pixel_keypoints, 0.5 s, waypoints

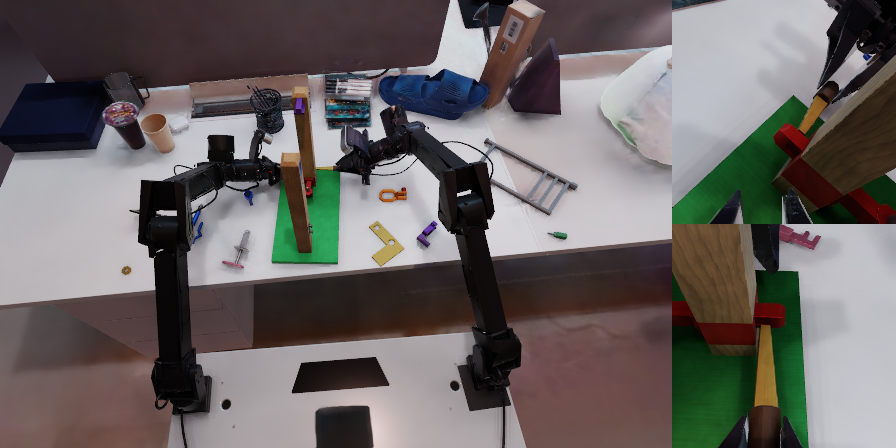R 11 -154 1048, -86 23 46, 3 -87 49, 14. L -123 -145 1048, 89 -9 44, 44 35 -82, 19. Camera 863, -2 -52 -85

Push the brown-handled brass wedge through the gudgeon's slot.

R542394497501420501501410494 L409420500456420503452416497
